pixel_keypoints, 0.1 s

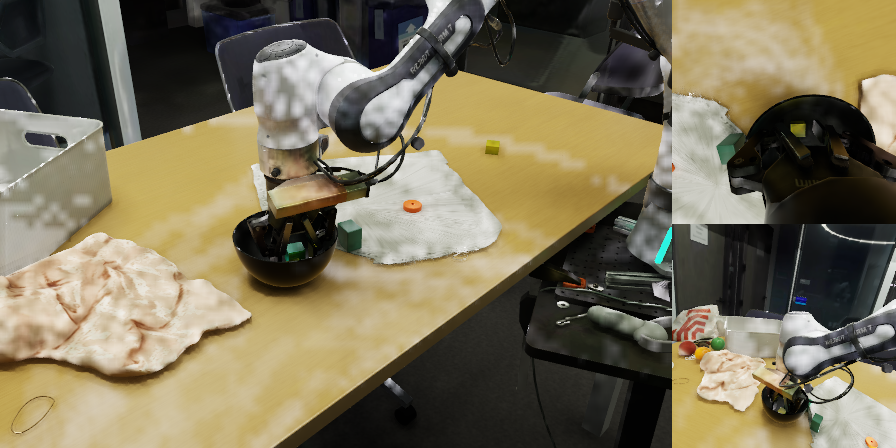R -64 64 1026, 2 87 50, -91 22 -35, 53. Camera 606, 0 -86 -51

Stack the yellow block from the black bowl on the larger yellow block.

R455464503479553506435571502
